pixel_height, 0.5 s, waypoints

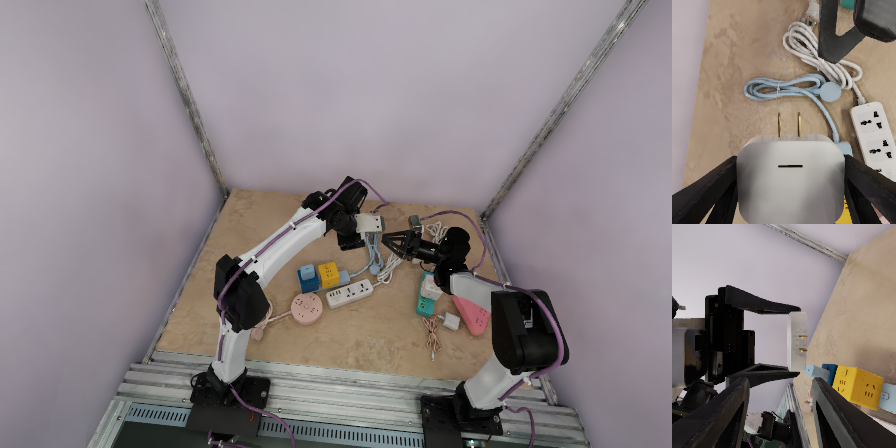R 167 629 465, -94 0 33, 13 93 35, 42. L 84 638 491, 41 84 35, 12 33 -94, 65. Camera 871, 2 77 64, 100 -3 0

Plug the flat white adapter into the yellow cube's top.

R383236247502501500501 L359230256503502495459
